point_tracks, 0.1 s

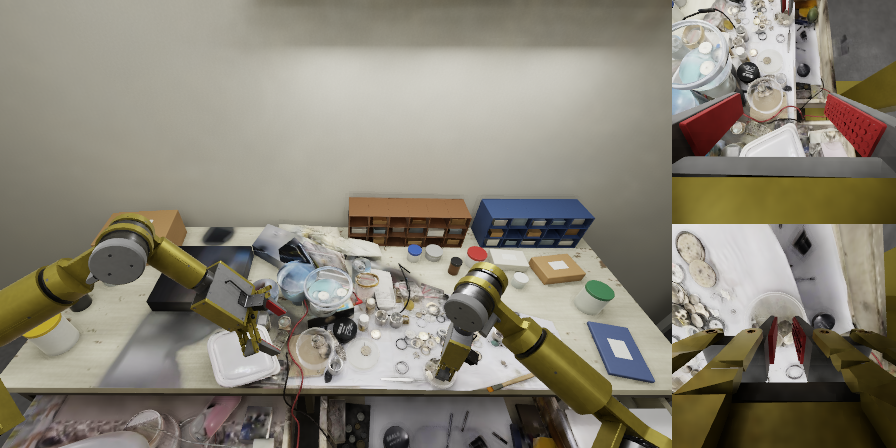R 256 354 771, 0 75 66, -44 59 -67, 17. L -119 230 680, 57 62 54, -1 66 -75, 83. Base. Camera 808, 0 -75 -66
0: (454.3, 346.3, 0.692)
1: (443.8, 364.1, 0.784)
2: (440.5, 377.9, 0.759)
10: (238.5, 305.0, 0.615)
11: (276.3, 356.0, 0.641)
12: (283.1, 311.5, 0.718)
base: (0.000, 0.000, 0.000)

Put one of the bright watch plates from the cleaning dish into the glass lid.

0: (449.3, 348.4, 0.687)
1: (440.4, 366.8, 0.778)
2: (434.7, 379.0, 0.756)
10: (238.5, 305.0, 0.615)
11: (276.3, 355.9, 0.641)
12: (283.1, 311.5, 0.719)
